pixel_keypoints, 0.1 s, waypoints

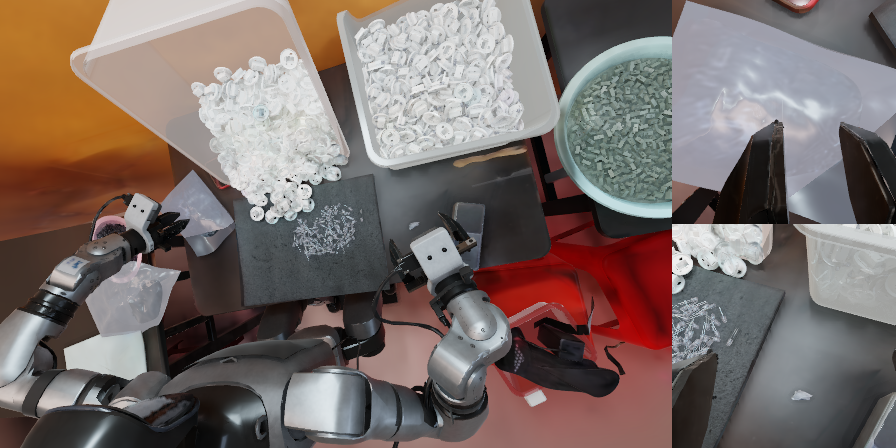R 128 12 508, -27 -66 70, 85 -50 -15, 80. L -342 -11 708, 42 -41 81, 86 46 -21, 24. Camera 696, -21 -2 -98

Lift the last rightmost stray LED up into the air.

R614587537548527531601478535 L295530500354500500337485501
